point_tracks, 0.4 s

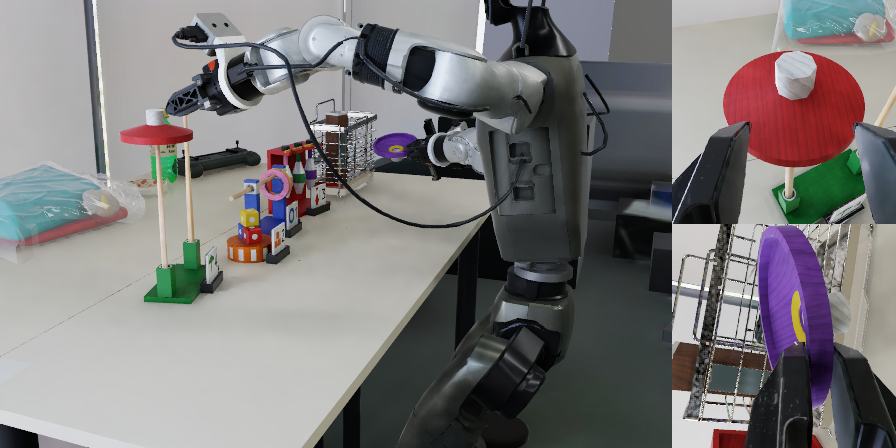R 147 -146 1612, -56 -4 83, 35 89 28, 10. L -183 -145 991, -75 21 63, 59 -23 78, 45. Camera 400, 0 -96 -27
0: (450.0, 148.6, 1.513)
1: (406.9, 144.2, 1.608)
2: (411.7, 157.8, 1.616)
10: (253.9, 74.1, 0.916)
11: (206.1, 103.5, 1.017)
12: (167.4, 109.4, 0.966)

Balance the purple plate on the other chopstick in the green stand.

0: (456.3, 139.0, 1.467)
1: (404.7, 128.3, 1.545)
2: (408.3, 136.4, 1.556)
10: (254.4, 72.3, 0.914)
11: (205.8, 101.4, 1.014)
12: (166.8, 107.2, 0.963)
